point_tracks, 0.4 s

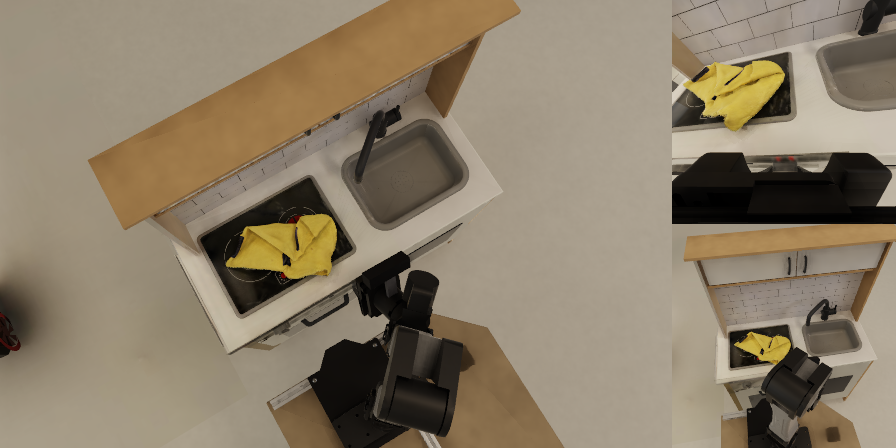R 57 132 1223, -52 -47 71, 84 -44 32, 34. Camera 1182, 0 -23 -97
0: (396.9, 320.1, 1.138)
1: (352.5, 292.5, 1.215)
2: (373.7, 280.4, 1.232)

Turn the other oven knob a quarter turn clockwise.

0: (411.5, 311.2, 1.161)
1: (357.8, 288.4, 1.206)
2: (369.6, 282.6, 1.240)
